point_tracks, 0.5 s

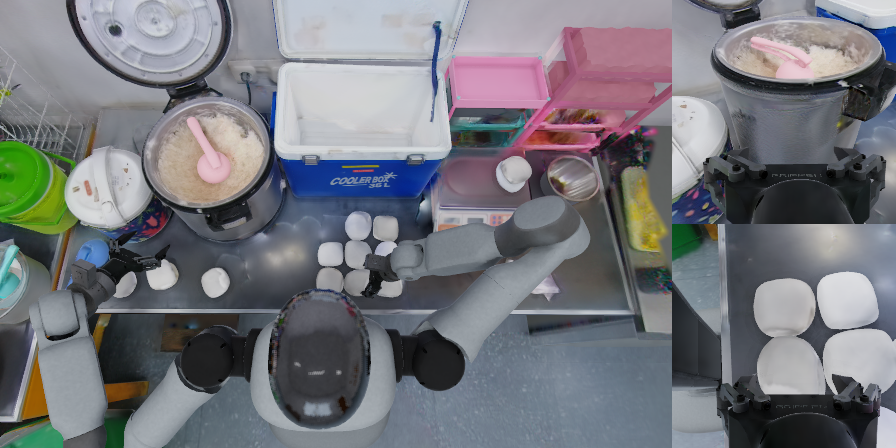R 85 181 1277, -35 28 89, 12 -93 34, 89. L -496 37 1064, 29 -53 80, 93 36 -9, 102. Camera 1308, 1 -33 -94
0: (378.9, 273.3, 1.170)
1: (360.6, 296.1, 1.258)
2: (363.8, 263.3, 1.295)
10: (121.3, 264.8, 0.969)
11: (173.2, 246.0, 1.059)
12: (133.5, 229.6, 1.070)

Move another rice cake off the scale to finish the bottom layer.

0: (422.5, 247.7, 1.134)
1: (395.6, 267.2, 1.228)
2: (407.9, 237.2, 1.261)
10: (121.3, 264.8, 0.969)
11: (173.2, 246.0, 1.059)
12: (133.5, 229.5, 1.070)
